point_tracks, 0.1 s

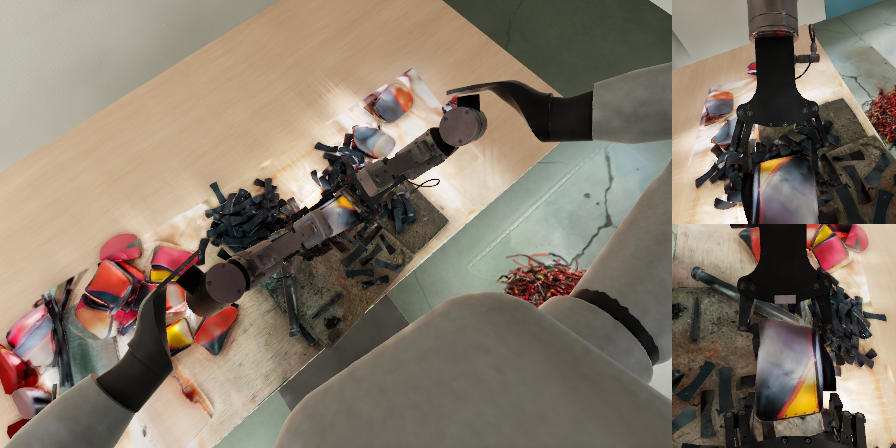R 28 -38 738, -69 46 55, -52 -85 5, 70. L -31 6 729, 57 -35 74, 54 84 -2, 54. Camera 834, 0 -32 -95
0: (398.1, 171.7, 0.671)
1: (362.2, 224.2, 0.735)
2: (338.1, 185.3, 0.740)
10: (277.6, 252.1, 0.640)
11: (330.4, 243.4, 0.729)
12: (309.9, 211.0, 0.730)

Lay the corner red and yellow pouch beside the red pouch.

0: (393.2, 176.9, 0.680)
1: (358.7, 228.8, 0.743)
2: (334.4, 190.3, 0.749)
10: (277.5, 252.2, 0.640)
11: (324.9, 234.6, 0.729)
12: (315.5, 219.8, 0.729)
